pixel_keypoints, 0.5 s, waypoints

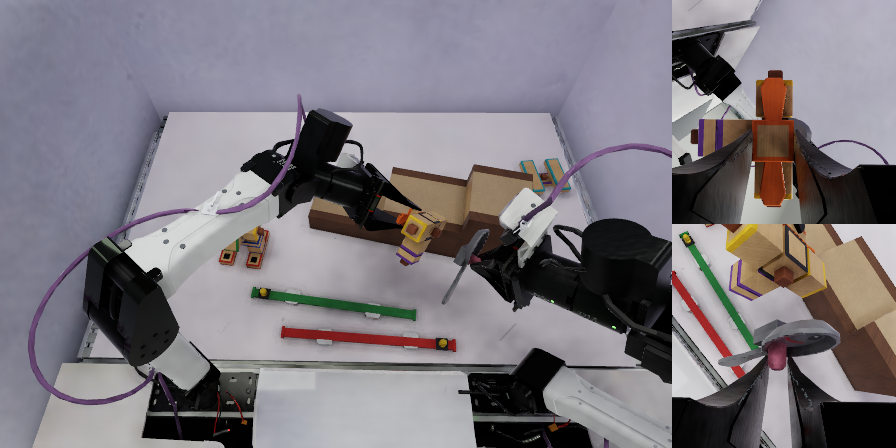R 213 56 591, -62 -31 72, 67 -69 28, 14. L 117 -16 657, 88 25 41, 40 -85 -35, 31. Camera 836, -2 -51 -86

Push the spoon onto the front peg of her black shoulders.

R725604487636554483644539477 L506456479574475484569491469
